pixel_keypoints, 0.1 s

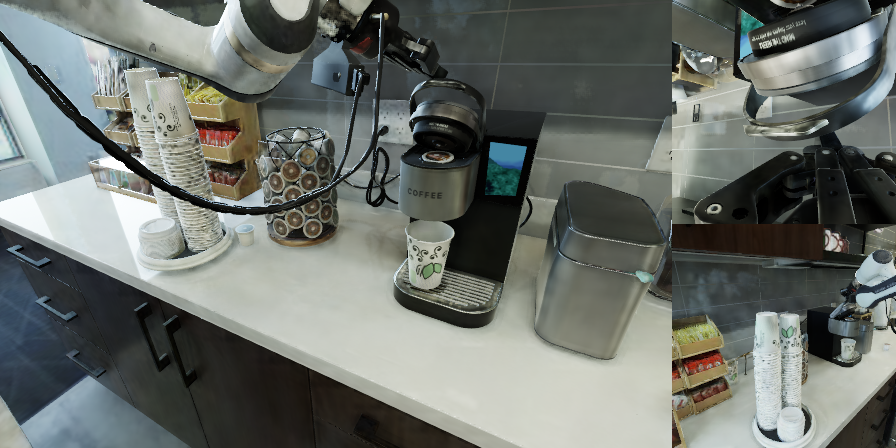R 160 -235 553, 82 28 49, -35 -43 83, 0. Camera 478, -3 -88 -47

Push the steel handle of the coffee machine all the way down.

R532248453592314477585312470
